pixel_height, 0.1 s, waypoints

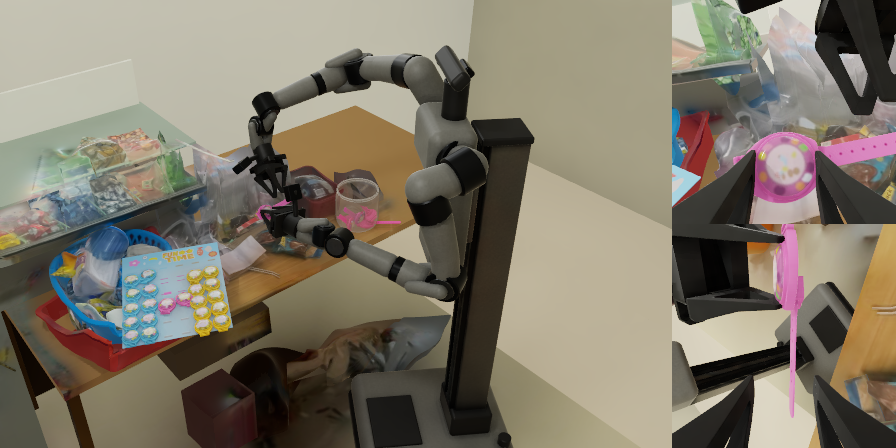R -163 1061 1712, 34 70 -63, -61 67 42, 37. L -182 1079 1635, -69 7 72, 72 20 67, 37. Camera 1322, 0 56 83, 100 0 0

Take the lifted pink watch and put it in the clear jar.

R271195265495501496501 L279207249501503506490
